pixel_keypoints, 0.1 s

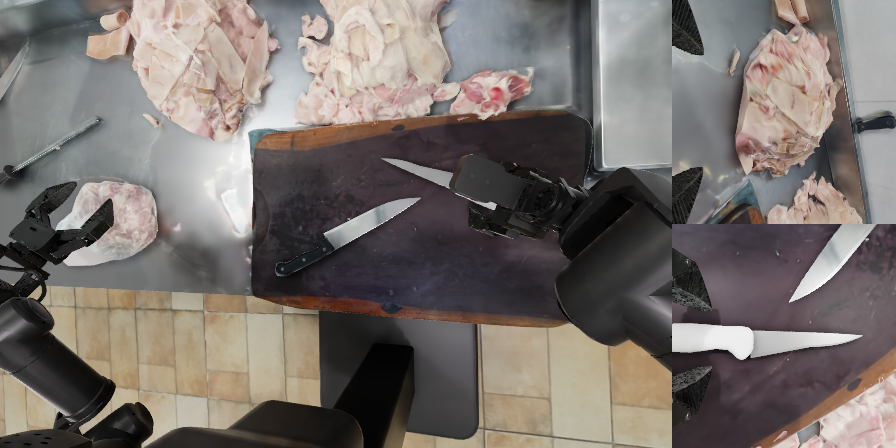R 248 -49 640, -6 -17 98, 38 -92 -13, 53. L -461 -76 737, 46 -76 46, 89 36 -28, 95. Camera 750, -30 1 -95

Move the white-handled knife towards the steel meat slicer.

R681469510635484507653430509
